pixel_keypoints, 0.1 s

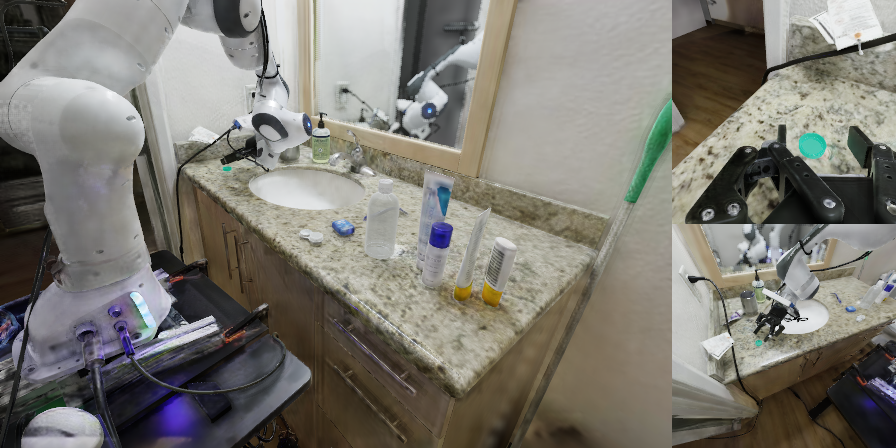R -373 -227 1175, -84 20 50, 39 -41 82, 62. Camera 380, 2 -89 -45

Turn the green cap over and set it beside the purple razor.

R419390503386411498403401506
